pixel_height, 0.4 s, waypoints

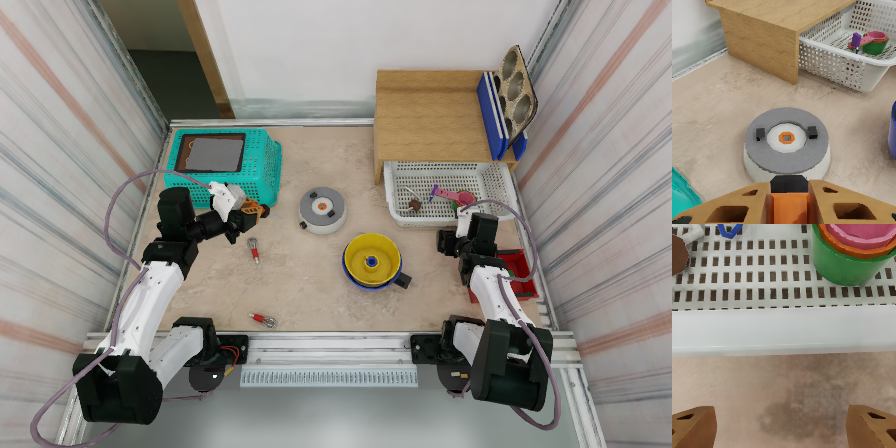R 314 892 452, 3 72 69, 100 -1 -3, 54. L -198 736 450, 75 32 58, 61 0 -79, 14. Camera 960, -1 88 48, 100 1 0

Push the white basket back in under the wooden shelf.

R454233076506496500499 L255208224500500500486
